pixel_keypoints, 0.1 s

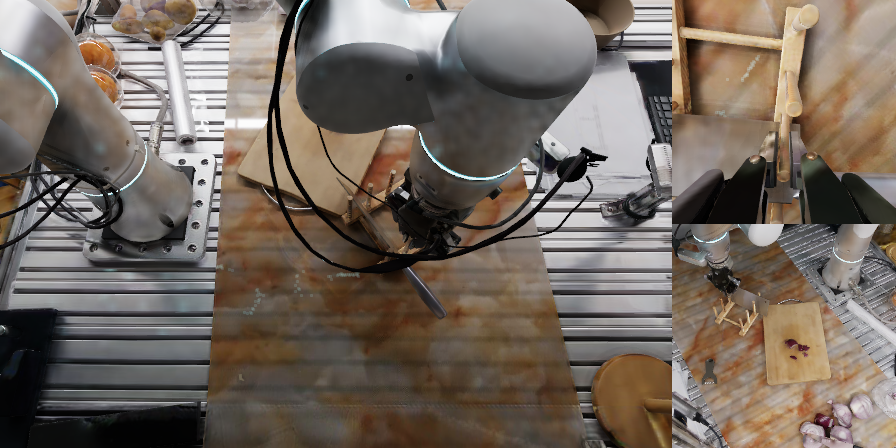R 126 25 672, 0 36 93, 64 72 -28, 10. Camera 723, -1 -36 -93

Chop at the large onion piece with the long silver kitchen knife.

R594473467574511471583525475
